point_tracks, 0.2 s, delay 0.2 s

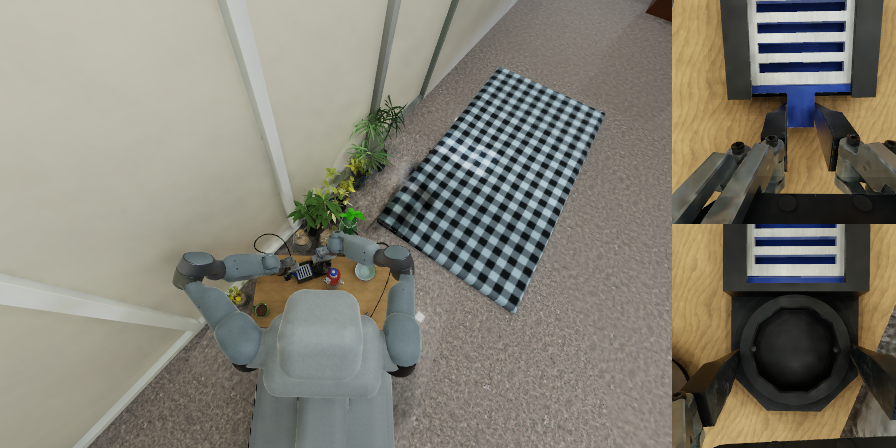R -90 236 1521, -33 52 79, -40 -83 38, 85. L -233 281 1492, 22 34 92, 35 85 -40, 20. Camera 1557, 2 -42 -91
0: (326.4, 257.2, 1.426)
1: (323.5, 274.7, 1.501)
2: (316.4, 257.9, 1.541)
10: (285.0, 271.3, 1.383)
11: (294.6, 278.7, 1.484)
12: (292.5, 271.9, 1.500)

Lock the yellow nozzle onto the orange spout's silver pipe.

0: (326.2, 257.2, 1.426)
1: (323.9, 276.1, 1.498)
2: (315.7, 256.9, 1.544)
10: (285.2, 271.3, 1.382)
11: (295.2, 279.9, 1.481)
12: (292.3, 270.5, 1.503)
